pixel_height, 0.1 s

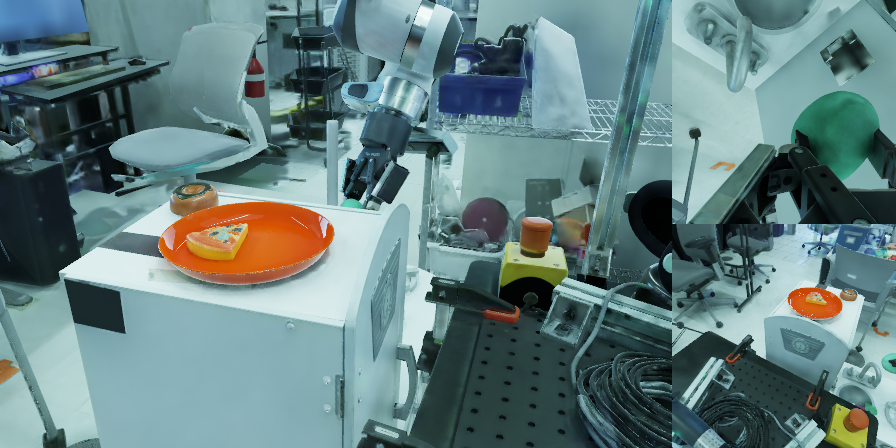R 31 356 824, -34 83 -43, 52 -21 -83, 46. Camera 278, 0 41 91, 100 0 0

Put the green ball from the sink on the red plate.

R352171005501501502460
